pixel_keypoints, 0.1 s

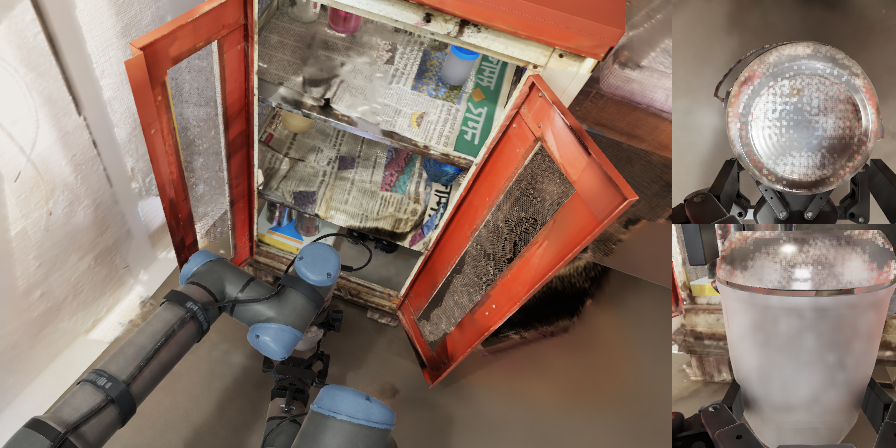R -79 257 1160, 11 -68 73, 98 19 3, 78. L -69 224 1082, -13 52 84, 98 19 4, 85. Camera 1254, 13 -54 -83

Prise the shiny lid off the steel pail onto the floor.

R457737500453662501479670499 L474618484484654485454646486
